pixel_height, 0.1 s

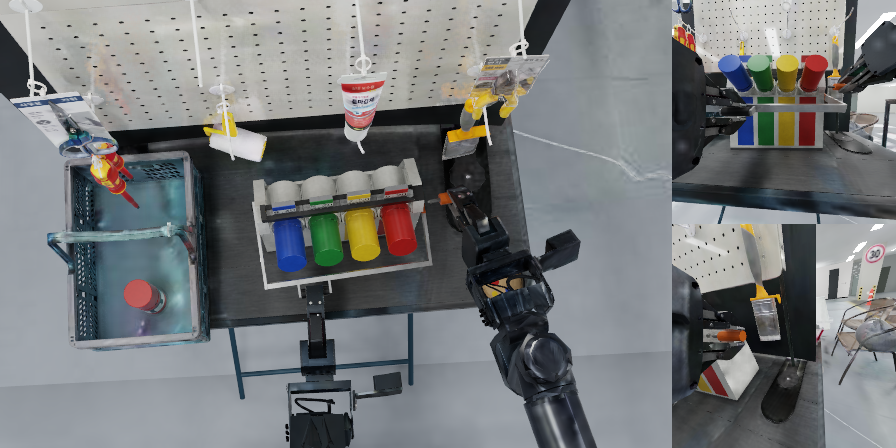R 186 1425 367, -34 42 84, 6 91 -42, 18. L -37 1487 224, -6 9 99, 0 100 -9, 16. Camera 1603, 0 97 22, 100 0 0

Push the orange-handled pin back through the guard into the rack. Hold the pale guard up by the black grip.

R463199178500500499482 L315297152501500499497
